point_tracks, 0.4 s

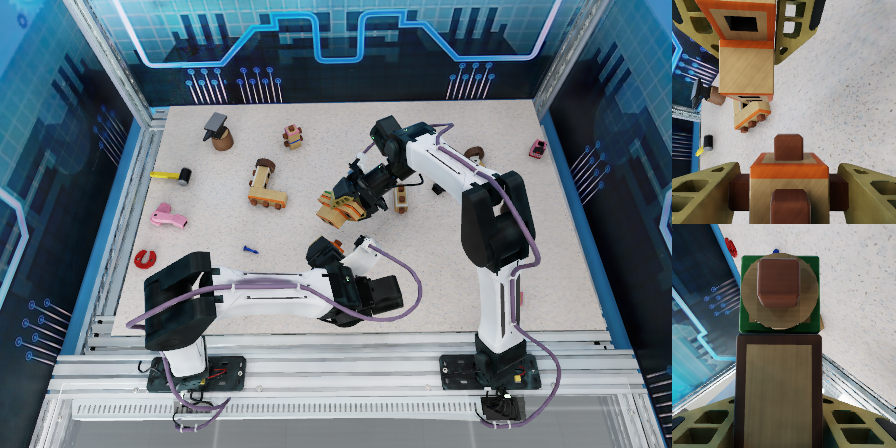R 7 -32 910, -79 55 28, 60 58 56, 31. L -9 56 877, -15 -52 84, 65 59 48, 53. Camera 933, -2 -49 -87
0: (385.2, 177.0, 0.877)
1: (332.2, 202.0, 0.896)
2: (346.3, 216.2, 0.925)
10: (340.7, 288.6, 0.776)
11: (342.9, 260.8, 0.895)
12: (319.8, 241.2, 0.860)

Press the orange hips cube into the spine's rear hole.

0: (382.8, 180.9, 0.886)
1: (332.8, 208.4, 0.909)
2: (343.3, 218.8, 0.929)
10: (340.5, 287.1, 0.766)
11: (339.4, 254.8, 0.879)
12: (320.8, 238.8, 0.847)
